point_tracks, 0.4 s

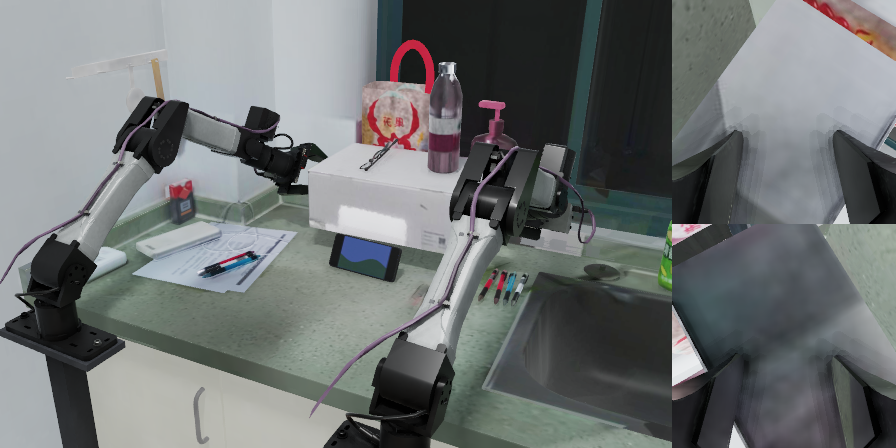R 313 -42 1358, -17 2 99, -22 97 -6, 65. L -20 -105 1533, 82 28 50, 25 -96 13, 66. Camera 621, 0 -92 -39
0: (516.2, 200.0, 1.240)
1: (494.7, 183.0, 1.361)
2: (486.3, 223.9, 1.356)
10: (282.0, 160.9, 1.473)
11: (331.8, 160.4, 1.539)
12: (322.4, 196.0, 1.528)

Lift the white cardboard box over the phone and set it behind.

0: (493.5, 211.5, 1.253)
1: (469.8, 192.2, 1.371)
2: (462.0, 233.4, 1.367)
10: (291.7, 175.5, 1.452)
11: (343.3, 173.9, 1.512)
12: (333.5, 210.5, 1.502)
